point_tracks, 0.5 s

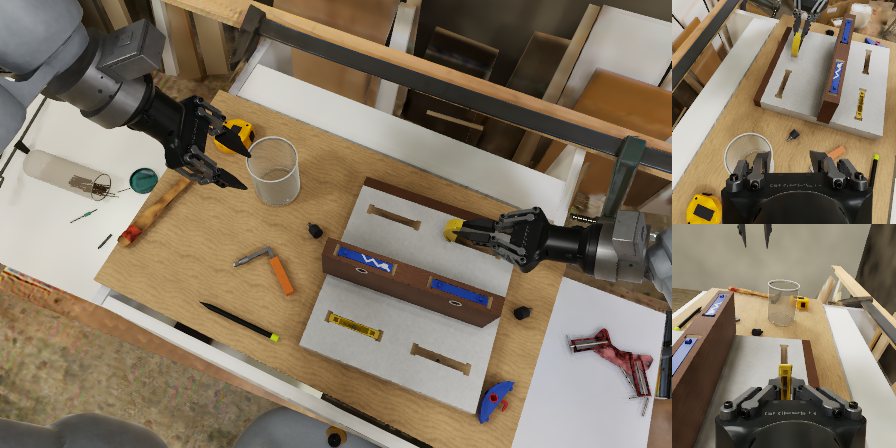R 188 7 751, -82 -14 55, 35 -89 29, 12. L -124 -73 663, 53 34 78, -4 93 -37, 47. Camera 1161, 0 -37 -93
0: (543.3, 241.5, 0.685)
1: (457.1, 238.2, 0.746)
2: (462.8, 219.4, 0.755)
10: (173.5, 125.0, 0.569)
11: (240.7, 192.0, 0.650)
12: (246.4, 147.4, 0.675)

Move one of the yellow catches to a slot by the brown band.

0: (544.2, 237.9, 0.690)
1: (458.7, 235.0, 0.751)
2: (463.0, 220.3, 0.760)
10: (173.6, 125.0, 0.569)
11: (240.8, 192.1, 0.650)
12: (246.5, 147.4, 0.675)
